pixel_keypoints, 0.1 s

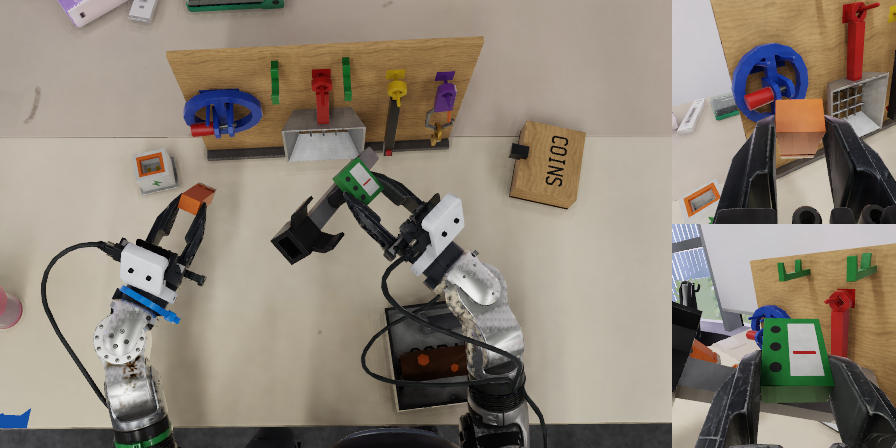R 30 -39 789, -73 -68 11, 67 -66 34, 34. L -170 -20 828, 38 -89 24, 92 39 -2, 24. Camera 959, 0 -29 -96

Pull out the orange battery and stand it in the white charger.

R607568420522445432537427415 L303554518336426551320423551
